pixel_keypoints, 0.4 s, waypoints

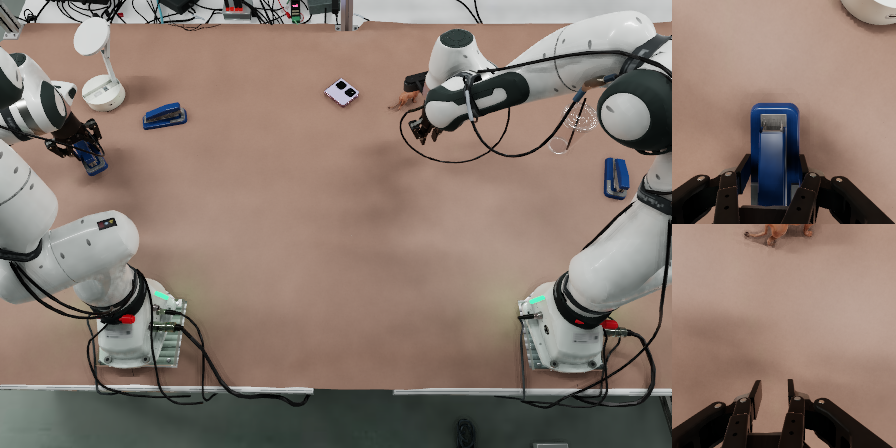R 260 -240 1258, 1 42 91, 95 -28 12, 32. L -717 -206 1290, 0 43 90, 82 -52 25, 54. Camera 1137, -1 -42 -91

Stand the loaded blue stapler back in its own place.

R600332500582378499601369500 L220356528249390522238398530
